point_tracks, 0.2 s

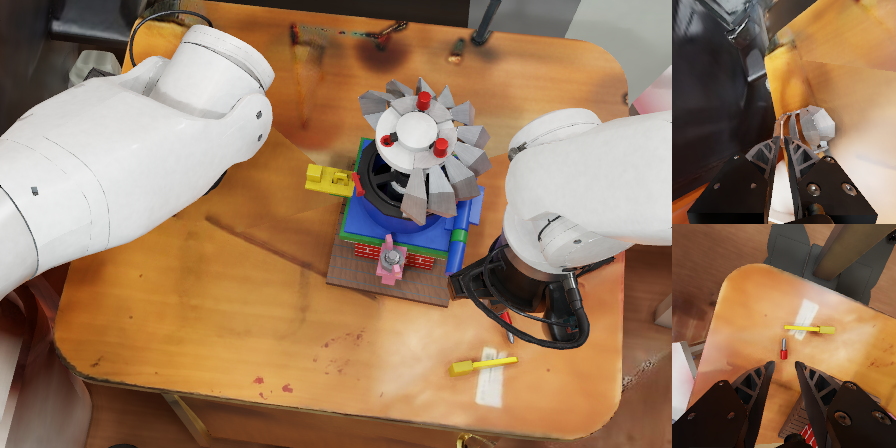R 172 72 913, 0 42 91, -97 22 -10, 28. L -200 -93 945, -37 -1 93, 80 51 32, 6. Camera 924, 0 -39 -92
0: (536.7, 249.5, 0.805)
1: (536.4, 293.1, 0.916)
2: (489.5, 304.3, 0.911)
10: (159.7, 120.5, 0.834)
11: (147.5, 138.8, 0.950)
12: (124.9, 124.7, 0.941)

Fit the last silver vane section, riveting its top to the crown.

0: (536.5, 249.6, 0.804)
1: (536.5, 293.0, 0.916)
2: (489.1, 304.3, 0.911)
10: (160.7, 118.8, 0.838)
11: (145.5, 139.7, 0.952)
12: (123.0, 126.0, 0.944)
